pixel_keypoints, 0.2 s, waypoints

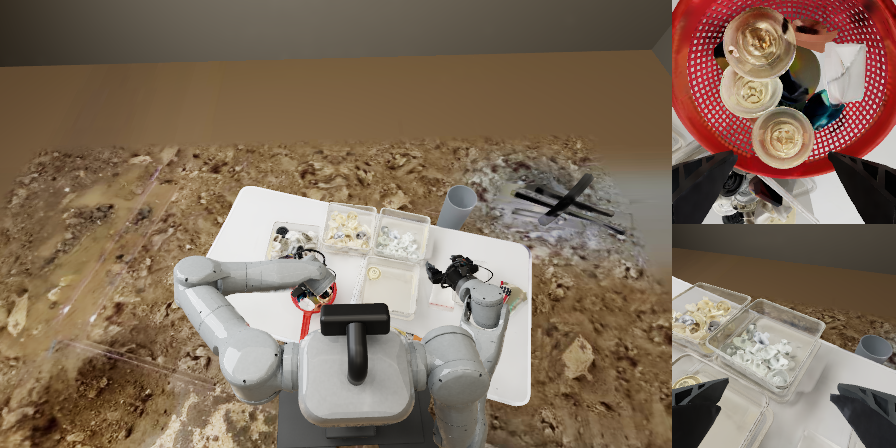R 340 124 1175, -22 -38 90, 96 -23 14, 79. L -104 201 1267, -18 23 96, -70 66 -29, 69. Camera 1302, -2 -50 -86

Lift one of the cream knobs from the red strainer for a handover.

L473583530460602526479573528
